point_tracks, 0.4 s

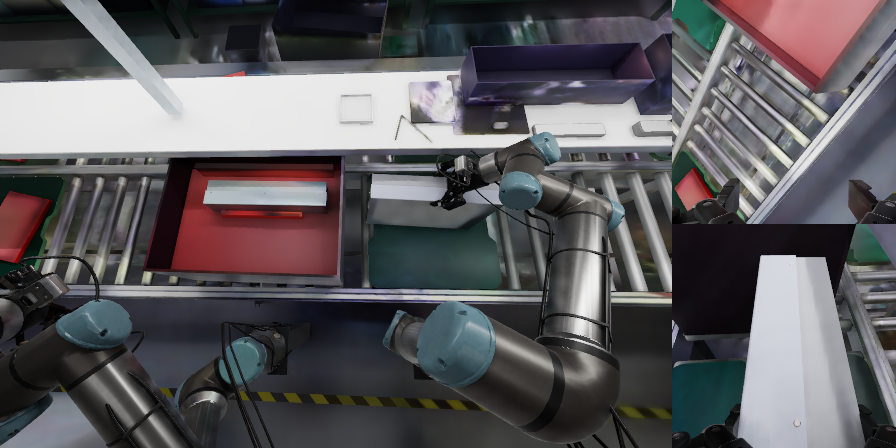R 303 -103 847, -55 22 81, 8 -95 30, 86. L -610 154 599, -31 -1 95, 52 83 19, 88. Camera 1039, -5 -29 -95
0: (467.1, 178.2, 0.750)
1: (432.0, 207.2, 0.831)
2: (430.9, 176.6, 0.863)
10: (21.1, 309.5, 0.485)
11: (81.0, 311.0, 0.609)
12: (46.8, 273.4, 0.589)

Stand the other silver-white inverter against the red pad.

0: (470.3, 174.0, 0.727)
1: (433.6, 197.6, 0.815)
2: (433.0, 178.3, 0.834)
